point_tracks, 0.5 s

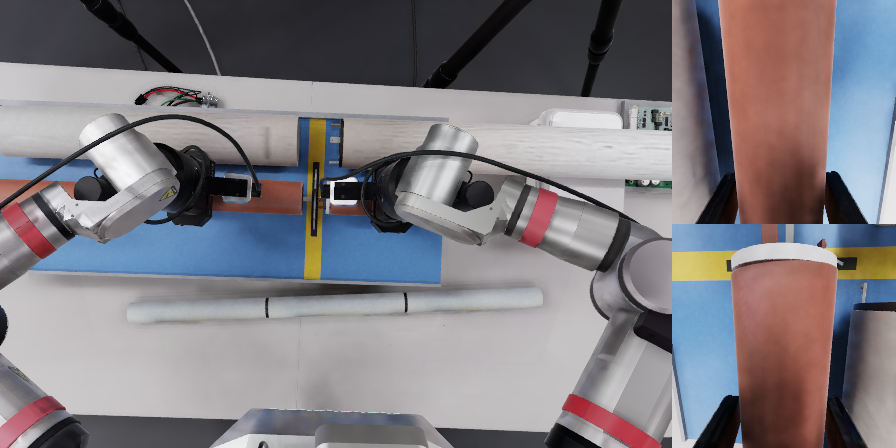R 82 -42 877, -18 6 98, 3 -100 6, 57. L -223 -52 875, 13 8 99, -4 100 -8, 57. Camera 1095, 2 2 -100
0: (406.2, 191.1, 0.760)
1: (383.5, 222.0, 0.875)
2: (384.7, 177.2, 0.880)
10: (173.3, 181.9, 0.756)
11: (203.1, 216.1, 0.872)
12: (206.0, 171.2, 0.878)

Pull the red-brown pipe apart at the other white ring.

0: (410.6, 192.2, 0.761)
1: (387.6, 211.2, 0.877)
2: (388.1, 190.3, 0.880)
10: (168.4, 182.2, 0.756)
11: (200.0, 204.3, 0.873)
12: (201.3, 183.2, 0.876)
